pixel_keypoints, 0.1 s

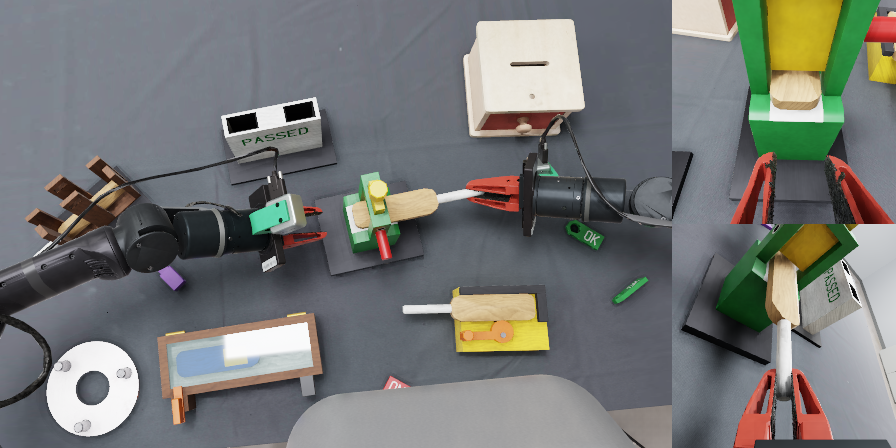R 202 -45 841, -91 -9 41, -16 -84 -52, 12. L -31 1 823, 84 -7 54, 21 95 -21, 27. Camera 921, 0 -22 -98

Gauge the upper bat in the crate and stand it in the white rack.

R726463502637463499637445506 L399511500482527499475475501
